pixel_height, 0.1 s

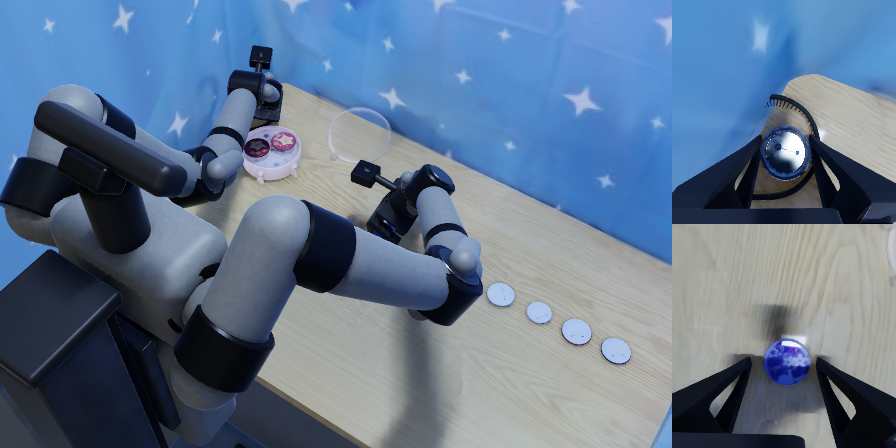R 88 1159 922, -38 91 19, 48 1 88, 79. L -165 1155 1240, -2 77 64, 99 11 -10, 57. Camera 1177, 0 78 62, 100 0 0

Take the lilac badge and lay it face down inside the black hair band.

R383225015502501500501 L256107016501498501459
